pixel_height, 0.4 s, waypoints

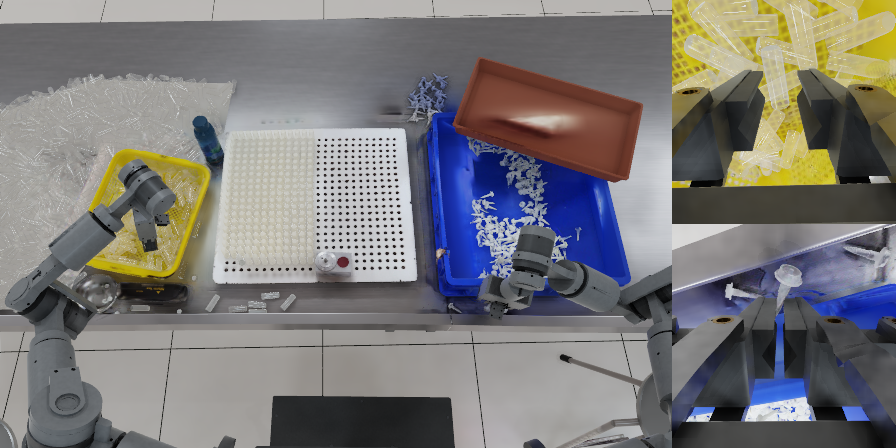R 345 1198 352, 9 98 19, -95 3 32, 4. L -498 1201 514, -24 97 0, 27 7 -96, 22. Camera 1271, -2 91 42, 100 2 0

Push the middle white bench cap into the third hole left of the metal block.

R492292154502500502496 L146233124499500500502
